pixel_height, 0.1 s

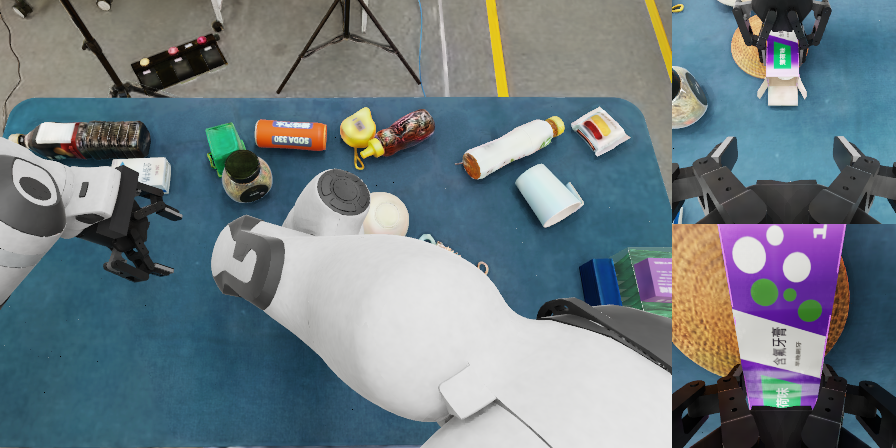R -91 809 246, -31 95 0, -1 0 -100, 54. L -263 689 246, 51 86 -1, -2 -1 -100, 85. Camera 835, 0 93 38, 100 0 0

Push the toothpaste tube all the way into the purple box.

R287266027500500500517 L172243146500500500501
